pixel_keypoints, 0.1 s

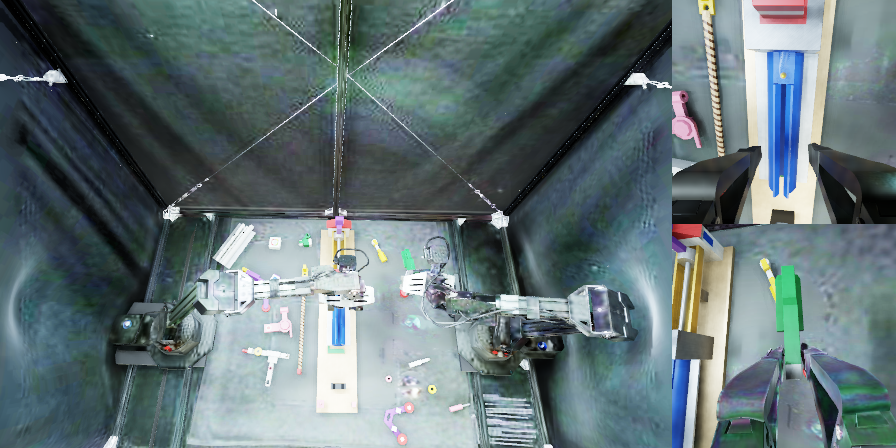R 226 145 1094, -25 -22 94, 96 4 26, 11. L 16 244 1099, -11 43 90, 99 3 11, 40. Camera 1216, 2 -45 -89

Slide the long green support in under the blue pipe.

R596597480570574480576573479 L511608500517624500494624499
